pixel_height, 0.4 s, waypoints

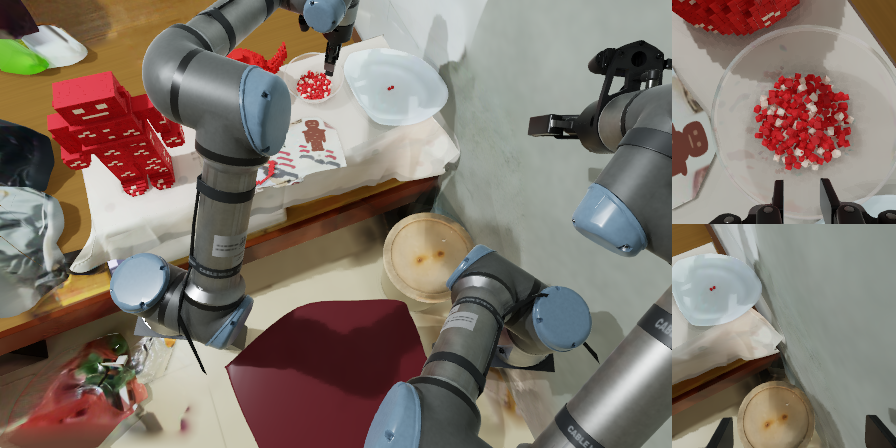R 382 605 403, 4 87 50, 100 1 -9, 88. L 1 941 824, -13 99 -6, 20 9 98, 28. Camera 1039, 2 93 37, 100 -2 0

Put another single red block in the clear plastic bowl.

L383077048507489489499
